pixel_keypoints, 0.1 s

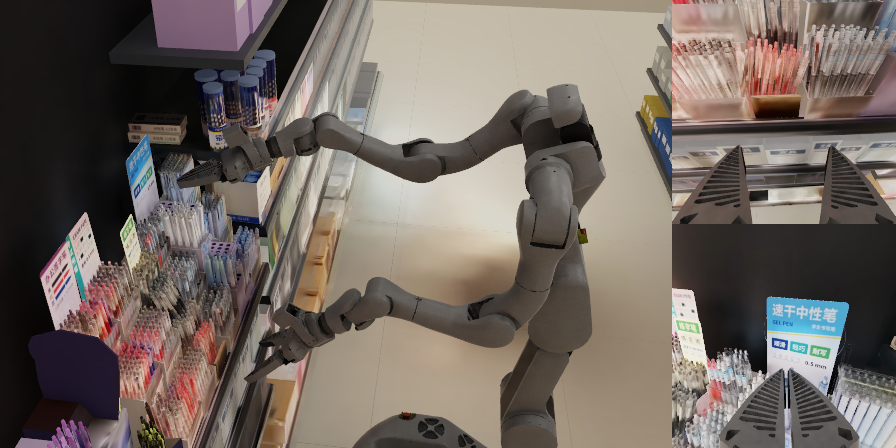R -396 -109 1913, -94 35 2, -20 -59 78, 4. L -204 351 1897, -75 46 48, 19 -55 81, 119. Base. Camera 1385, 0 -83 -56

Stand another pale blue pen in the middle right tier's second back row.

R391412499348439501348433498 L454678500428678498413731502 B500500500
